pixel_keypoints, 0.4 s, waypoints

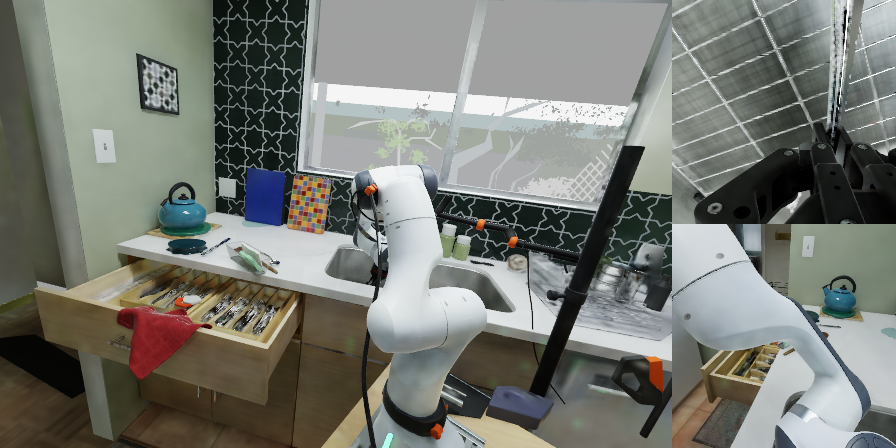R 146 319 1213, -32 86 40, -59 15 -79, 10. Camera 484, 11 -96 -27

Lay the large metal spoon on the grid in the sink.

R542579503534608499531609508
